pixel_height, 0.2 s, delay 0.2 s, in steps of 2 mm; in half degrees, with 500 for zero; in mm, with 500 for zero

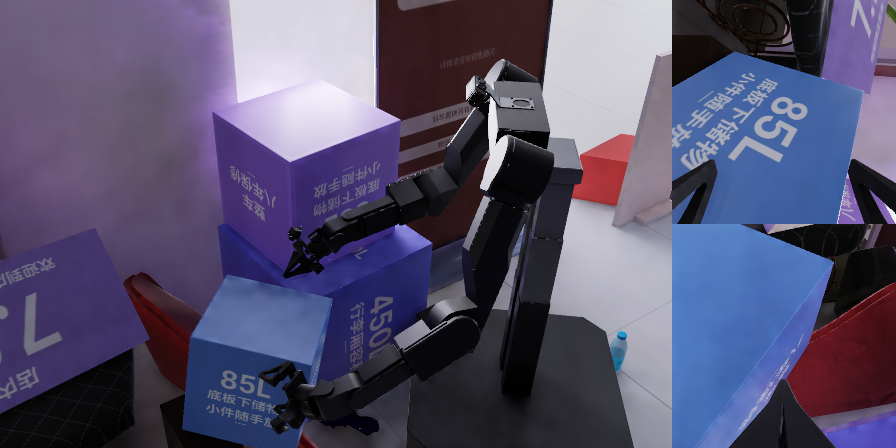R -134 1229 1550, -76 51 -40, -42 8 90, 0. L -150 1256 1148, -81 34 48, -31 -94 15, 98. Camera 1825, 0 56 83, 100 0 0

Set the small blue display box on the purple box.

R286277296501499499500 L273398276504499501501
